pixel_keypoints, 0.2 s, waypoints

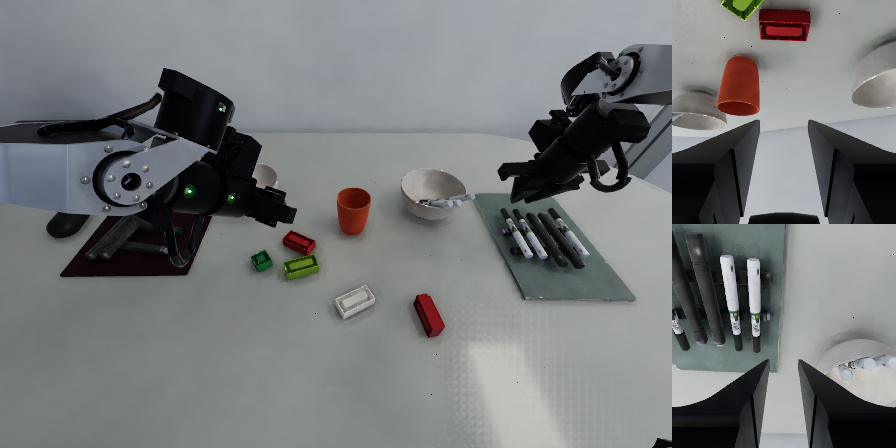R 347 -48 513, -1 48 88, -100 3 -3, 25. L -103 -33 439, 31 4 95, -90 -32 31, 37. Camera 463, 0 -70 -71

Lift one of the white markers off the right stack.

R740411540706477525681476528 L382452500421460502452478498
